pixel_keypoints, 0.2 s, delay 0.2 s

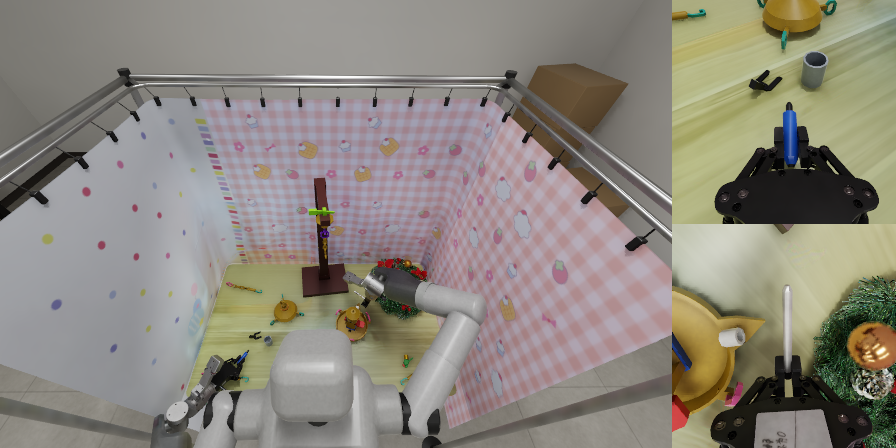R 142 342 1193, -1 47 88, 60 -70 39, 6. L -374 531 1041, 45 -29 85, 87 36 -34, 12. Camera 1173, 1 -69 -72

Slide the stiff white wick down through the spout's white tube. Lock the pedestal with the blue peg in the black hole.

R537604488531611496532607491 L379739500407705502403700498
